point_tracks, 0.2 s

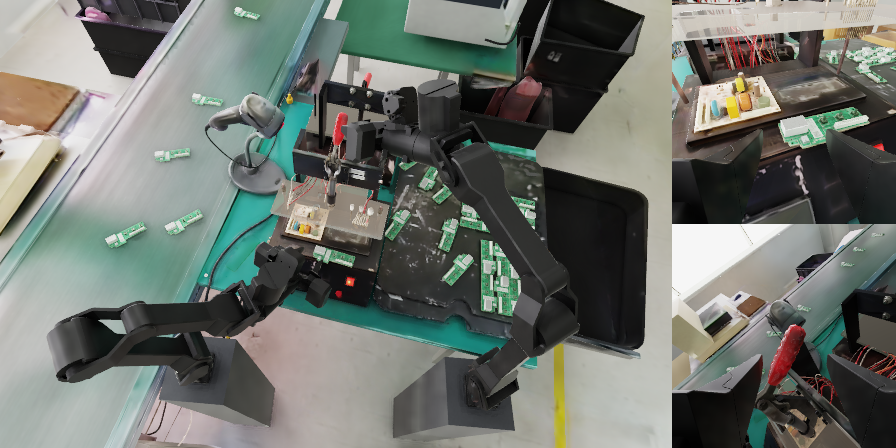R 38 -176 740, -71 -34 61, 70 -28 66, 50. L -60 77 921, 52 -46 72, 82 50 -27, 50. Camera 942, 2 -50 -87
0: (410.5, 142.9, 0.667)
1: (343.4, 130.9, 0.717)
2: (368.9, 126.2, 0.763)
10: (277.1, 287.9, 0.834)
11: (322.3, 265.8, 0.911)
12: (297.6, 249.6, 0.930)

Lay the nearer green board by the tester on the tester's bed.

0: (410.5, 142.8, 0.667)
1: (343.3, 130.9, 0.717)
2: (369.0, 126.1, 0.763)
10: (288.2, 301.0, 0.825)
11: (336.7, 282.8, 0.895)
12: (313.9, 263.3, 0.918)
